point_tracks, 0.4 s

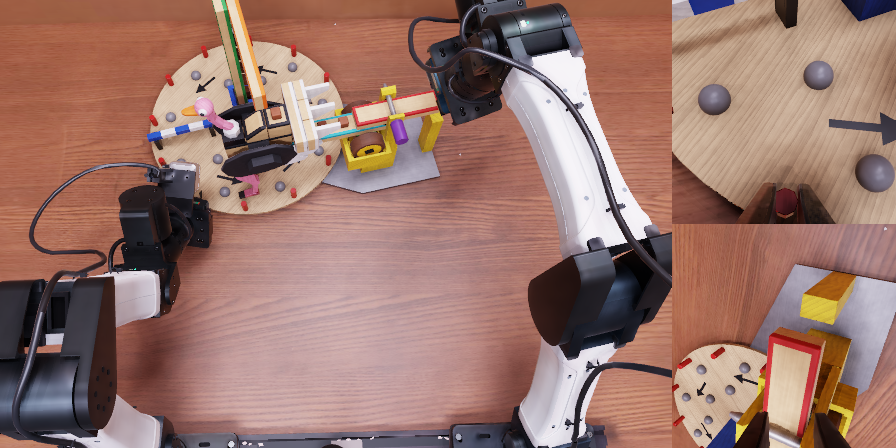R 145 -181 782, -16 -2 99, 34 94 8, 18. L -229 -43 920, 10 -53 84, 99 14 -3, 10. Camera 895, 1 -33 -95
0: (477.4, 70.8, 0.664)
1: (437.2, 79.1, 0.781)
2: (446.2, 105.4, 0.784)
10: (167.5, 238.4, 0.819)
11: (202.8, 198.7, 0.920)
12: (184.7, 196.1, 0.921)

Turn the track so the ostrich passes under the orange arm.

0: (475.3, 72.8, 0.684)
1: (435.1, 83.0, 0.801)
2: (440.8, 109.2, 0.802)
10: (167.5, 238.1, 0.816)
11: (202.9, 197.9, 0.916)
12: (187.6, 195.6, 0.917)
